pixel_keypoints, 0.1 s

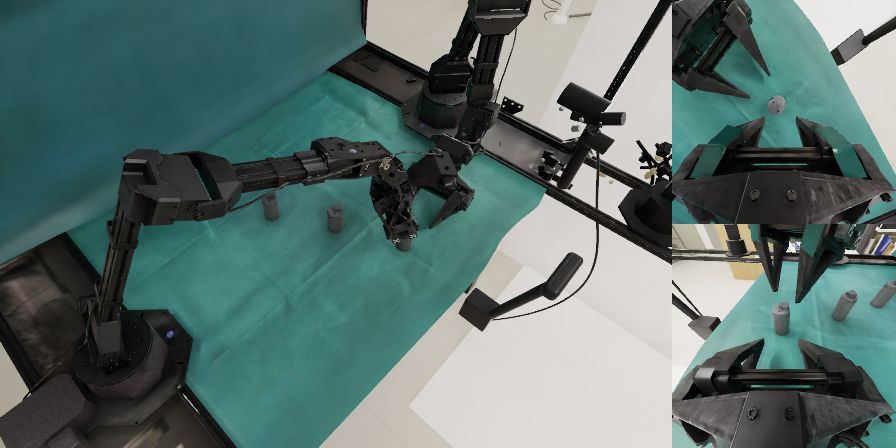R 182 -15 936, -55 81 -18, -81 -47 36, 59. L 128 1 856, 31 53 79, 16 79 -59, 53. Camera 775, 0 -60 -80

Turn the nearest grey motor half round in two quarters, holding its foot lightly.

R611425500600503499566476501 L554436491572515490562468494
